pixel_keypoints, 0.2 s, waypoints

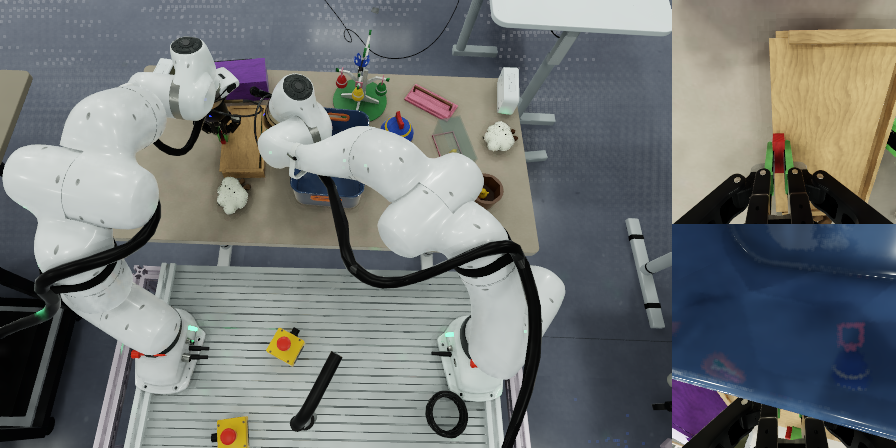R -196 -264 1319, -29 14 95, -5 99 -16, 19. L -329 -255 1297, -2 39 92, 100 -1 2, 13. Camera 1149, 2 -39 -92

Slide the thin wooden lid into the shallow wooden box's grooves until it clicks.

R441346500435356500434379499 L382330501396368501388369501
